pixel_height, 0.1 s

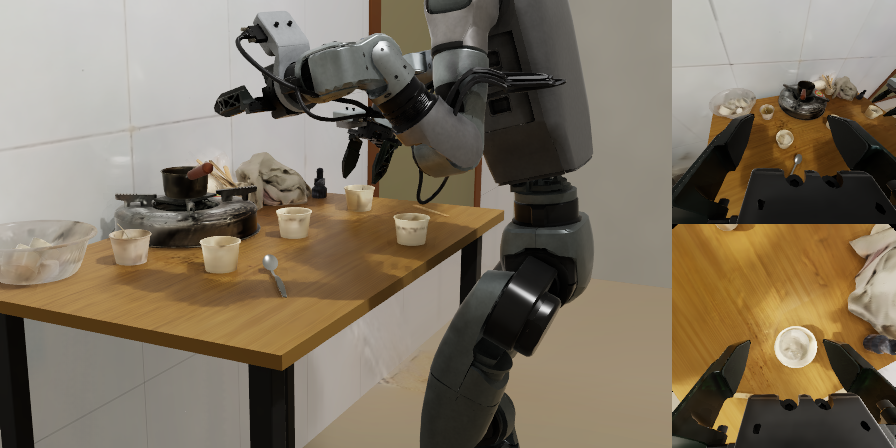R 45 269 1547, -34 90 -26, -55 3 84, 82. L -106 100 1095, -62 28 73, 75 -6 66, 82. Camera 334, 0 23 97, 100 0 0

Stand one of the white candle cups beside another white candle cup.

R360173068503501500500
